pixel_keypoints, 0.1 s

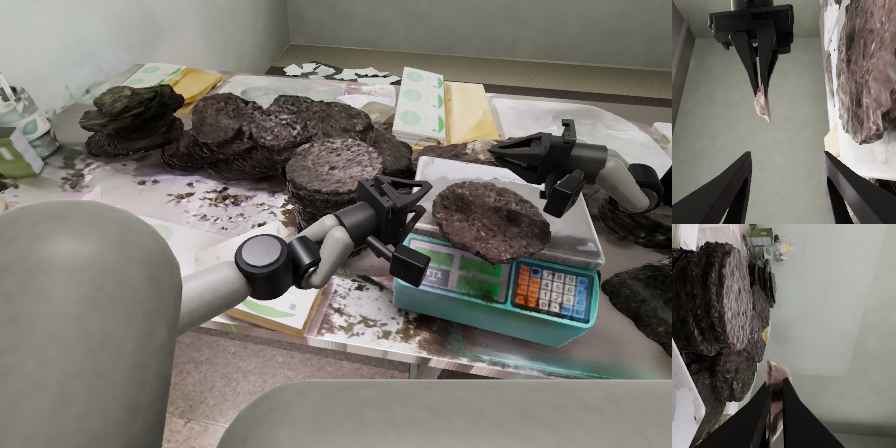R 244 -111 511, -91 -22 35, -8 -74 -67, 6. L 123 -37 484, 87 -36 34, 0 69 72, 44. Base. Camera 628, 0 -70 -72

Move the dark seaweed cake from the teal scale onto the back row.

R766408476669403495672385503 L522546493582515510592466503 B500500500
